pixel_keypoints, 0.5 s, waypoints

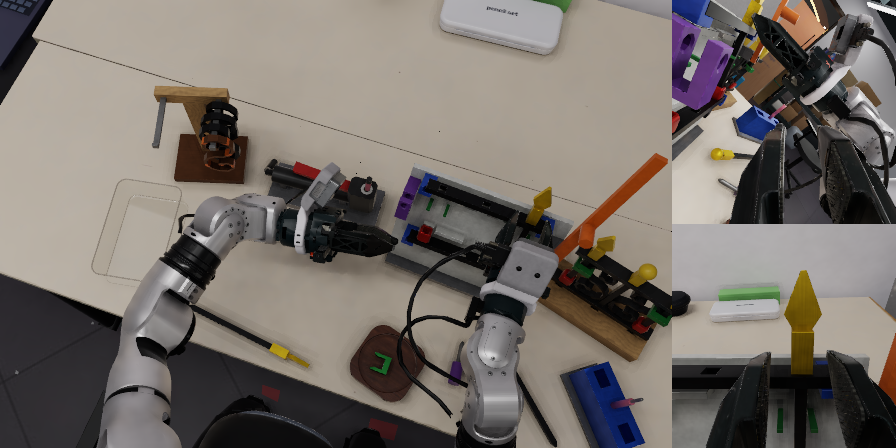R 236 1 771, 38 -84 40, 92 35 -15, 33. L 62 24 783, 97 16 -19, -23 29 -93, 19. Camera 922, 0 -36 -93

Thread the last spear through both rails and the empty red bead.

R661656484667508483713534482 L391558531465640594475595583
